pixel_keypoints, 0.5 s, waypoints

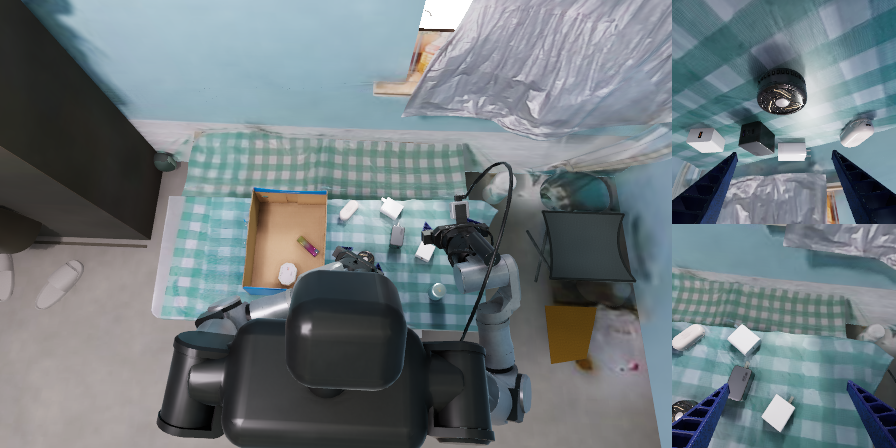R 298 -7 1172, -10 -46 88, 99 -13 4, 103. L 83 100 1273, 27 -15 95, -85 -51 16, 86. Camera 1341, 0 -31 -95

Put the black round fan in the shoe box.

R624529500 L519571553512542549543570549
